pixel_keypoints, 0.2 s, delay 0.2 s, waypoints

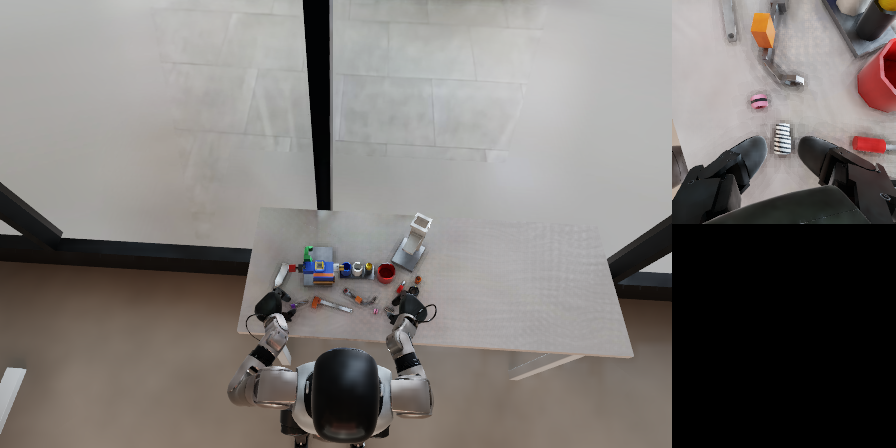R 177 264 1253, -45 23 86, 44 -78 44, 25, tips -12 66 128, -12 99 125, -47 42 59. L -144 252 1256, 51 18 84, -43 -80 43, 27, tips 7 66 124, 8 100 131, 45 42 56. Camera 1254, 1 -48 -88

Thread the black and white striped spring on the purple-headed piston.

R581624500554638498561615502t500501500i500499500 L430620501451610502458633499t500500500i500500500m500500500
